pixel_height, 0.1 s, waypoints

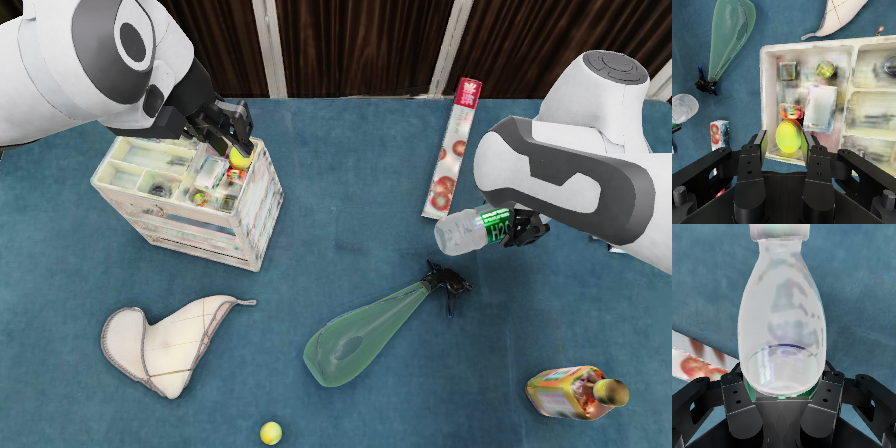R 265 748 301, -10 98 -15, 27 -12 -95, 59. L -147 593 354, 32 94 -8, -91 33 25, 35. Camera 860, 0 93 37, 100 0 0

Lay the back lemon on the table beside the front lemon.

R499221115499500501460 L230143266499498502499
